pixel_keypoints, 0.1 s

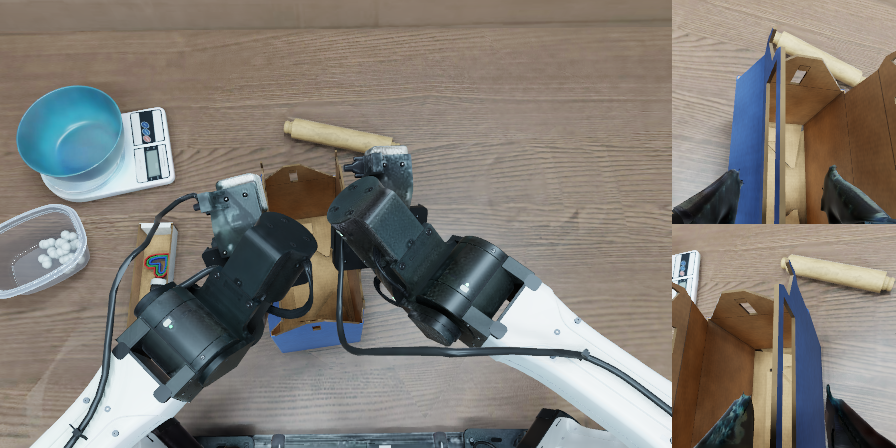R 24 -16 683, -30 -36 88, 95 -8 29, 31. L -81 10 685, 6 -43 90, 95 -24 -18, 36. Camera 900, -1 -36 -93

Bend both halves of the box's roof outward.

R549546527491489522534485524 L413592508457507507411525508
